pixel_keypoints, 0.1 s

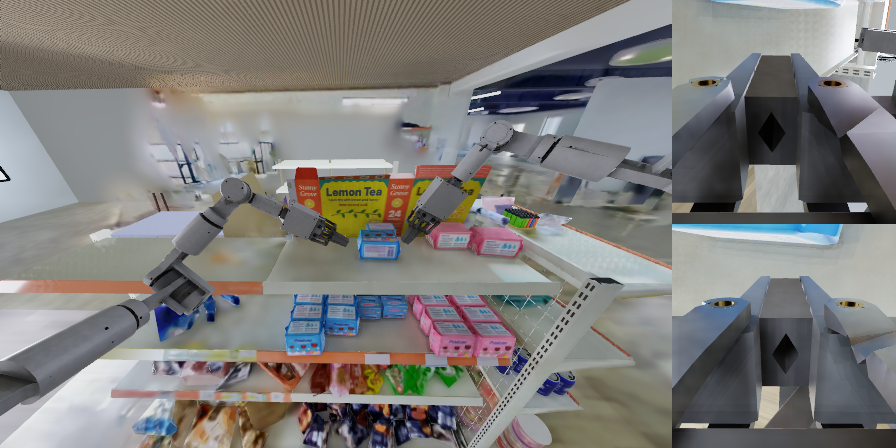R 234 47 617, -44 76 49, 90 39 20, 0. L 25 57 631, 89 43 18, 46 -79 -40, 0. Base. Camera 779, -1 -90 -44

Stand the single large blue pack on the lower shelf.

R594476518 L477501516510520517507526517 B500500500
